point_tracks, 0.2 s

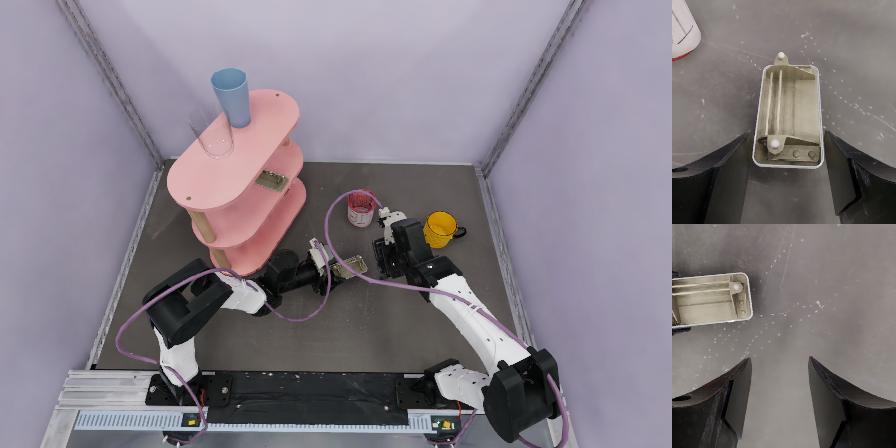R 136 101 927, -23 -12 97, 95 -26 19, 45. L 4 131 993, 87 -21 45, 44 76 -48, 54. Camera 973, 2 -53 -85
0: (407.3, 274.4, 0.811)
1: (376.4, 265.9, 0.921)
2: (399.4, 258.9, 0.933)
10: (298.4, 282.7, 0.939)
11: (343.4, 281.6, 0.975)
12: (331.8, 259.8, 1.011)

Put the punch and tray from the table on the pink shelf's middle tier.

0: (413.7, 276.2, 0.796)
1: (382.3, 269.8, 0.907)
2: (405.4, 262.0, 0.919)
10: (285.1, 290.4, 0.849)
11: (328.6, 270.6, 0.904)
12: (312.3, 255.8, 0.925)
